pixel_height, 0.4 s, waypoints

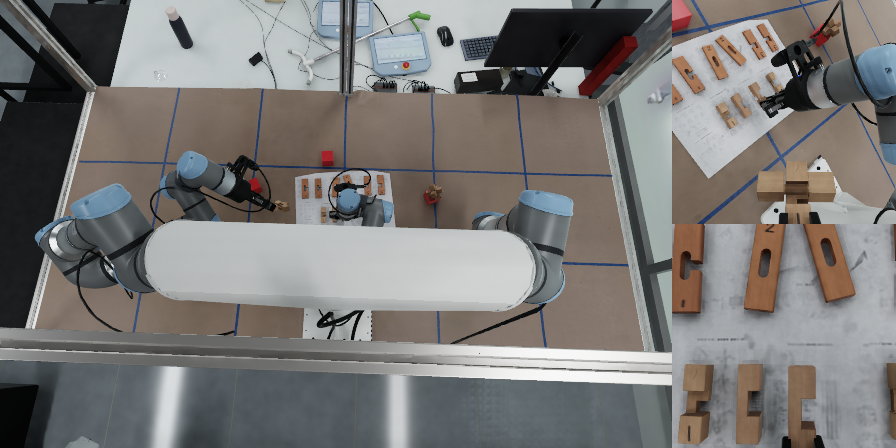R 28 1581 532, -1 99 12, 100 1 5, 18. L -226 1249 461, 59 80 -11, 65 -55 -52, 18. Camera 1635, -1 95 30, 100 1 0

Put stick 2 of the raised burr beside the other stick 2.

R346218049500500499482 L270206386500500500482
